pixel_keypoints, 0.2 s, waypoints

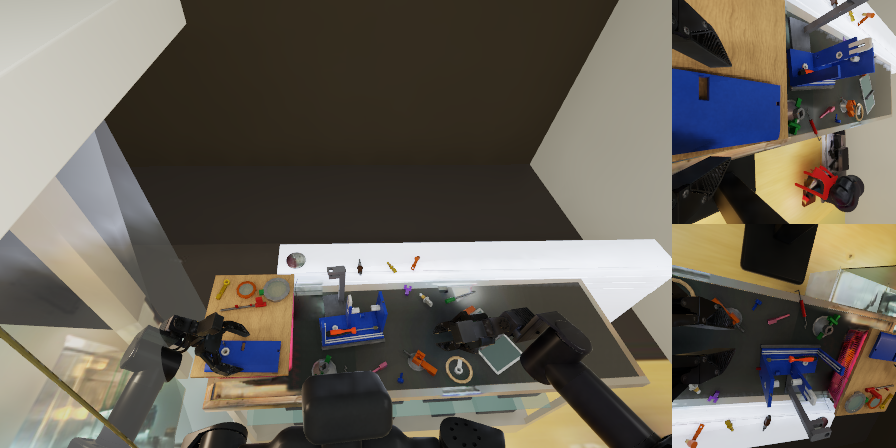R 297 326 953, -45 41 79, -16 -91 38, 24. L -273 405 1039, 70 48 53, 0 74 -68, 103. Camera 1179, 2 -68 -73

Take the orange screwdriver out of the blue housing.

R657671442624690453621661458 L374674493404722493411663494
